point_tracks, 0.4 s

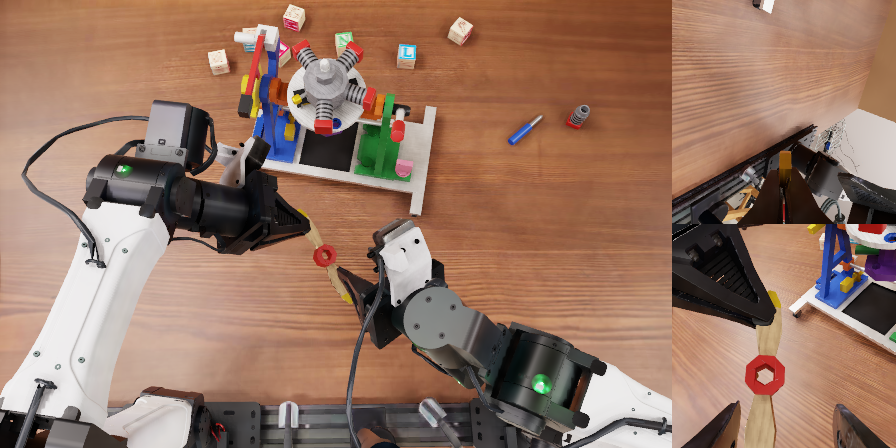R 28 51 672, -60 -45 67, 79 -48 38, 45. L -45 2 704, 79 14 60, 60 -39 -70, 4. Camera 886, -1 -30 -95
0: (430.9, 323.2, 0.593)
1: (338.4, 280.6, 0.660)
2: (380.4, 252.7, 0.685)
10: (211.9, 210.5, 0.632)
11: (305.4, 221.8, 0.696)
12: (294.8, 229.3, 0.712)

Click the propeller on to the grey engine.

0: (426.2, 333.7, 0.593)
1: (333.4, 288.4, 0.657)
2: (375.5, 261.1, 0.683)
10: (213.6, 208.0, 0.629)
11: (308.4, 218.9, 0.690)
12: (299.8, 224.5, 0.705)
